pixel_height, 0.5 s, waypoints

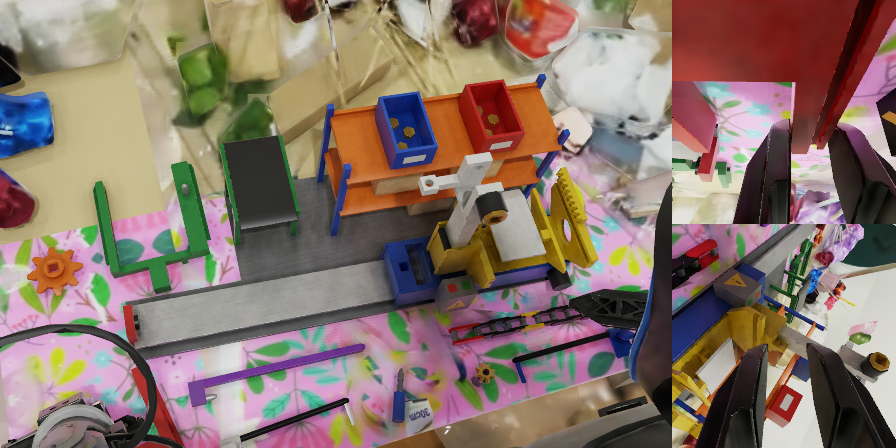R 267 588 230, -88 41 25, -46 -85 -25, 21. L -157 694 152, -23 88 42, -87 0 -49, 20. Camera 715, 9 89 45, 100 -10 0

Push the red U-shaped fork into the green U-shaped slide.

R556304141501496507499 L074413033500500500488
